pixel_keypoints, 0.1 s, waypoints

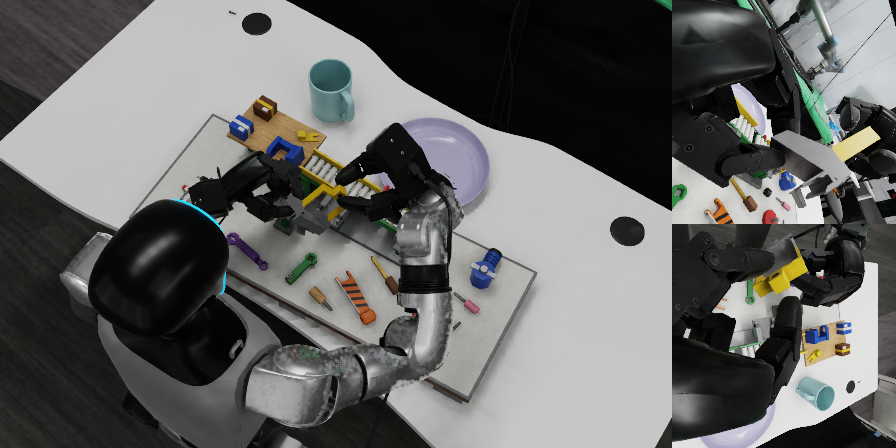R 10 -45 1297, -94 24 22, -3 -74 67, 28, tips -10 67 131, -9 105 129, -48 45 62. L -51 -21 1361, 83 56 1, -56 82 14, 2, tips 6 -86 126, 9 -90 126, -40 -46 63. Camera 1383, 0 -50 -86

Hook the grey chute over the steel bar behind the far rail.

R588420502505467504504437498t500503499i501497499 L396409500461486499468471500i500500500
